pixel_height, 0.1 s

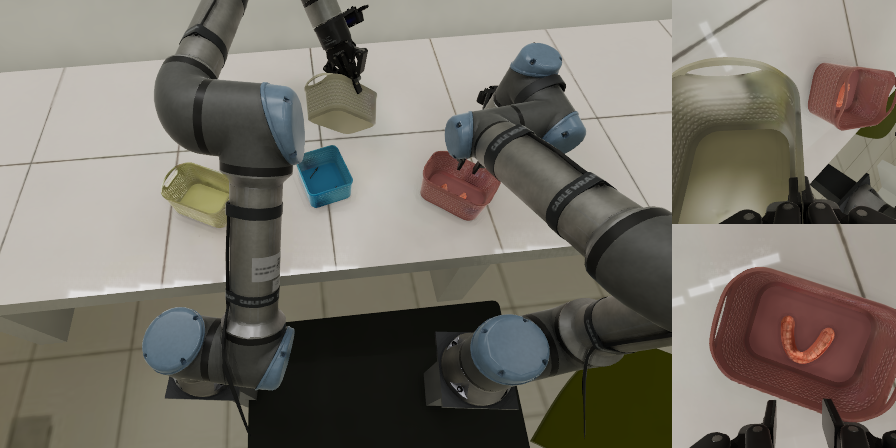R 312 765 593, -11 99 3, 96 12 -26, 35. L 45 694 788, 42 77 -47, 75 -59 -29, 3. Camera 940, -1 87 49, 100 1 0

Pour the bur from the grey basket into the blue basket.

R468167175500500500499 L376086223547526496497
